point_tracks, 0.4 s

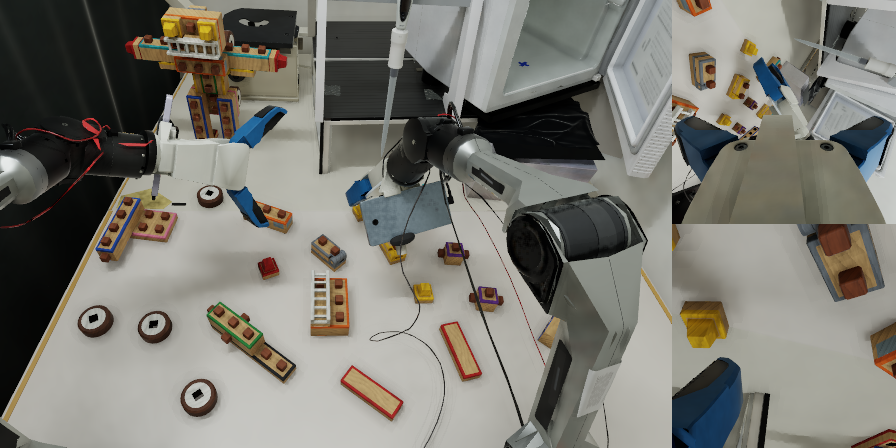R 61 -52 892, -21 25 95, -93 25 -27, 47. L -88 -86 720, 78 0 62, 19 -95 -23, 47. Camera 705, 5 -66 -75
0: (387.2, 174.9, 0.779)
1: (383.4, 193.0, 0.901)
2: (351.6, 201.0, 0.883)
10: (205.0, 162.3, 0.645)
11: (282.8, 147.3, 0.712)
12: (276.0, 189.6, 0.727)

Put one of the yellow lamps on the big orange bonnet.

0: (387.1, 169.4, 0.778)
1: (383.0, 186.0, 0.901)
2: (350.5, 193.7, 0.883)
10: (205.0, 162.2, 0.645)
11: (282.8, 146.8, 0.712)
12: (276.0, 189.7, 0.728)
